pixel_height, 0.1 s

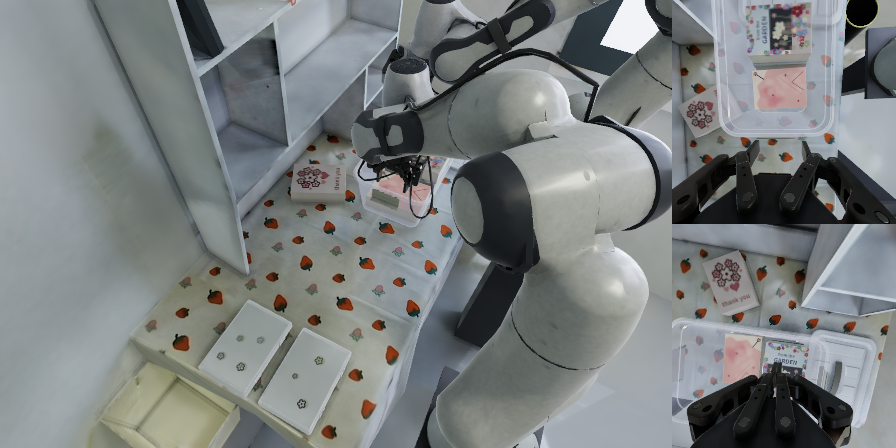R 203 784 964, -8 100 4, 35 -1 94, 3. L 143 789 722, 4 100 6, 87 -1 -50, 71. Camera 989, 0 80 60, 100 0 0

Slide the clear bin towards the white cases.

R415115210498515501497 L397172193500498501505
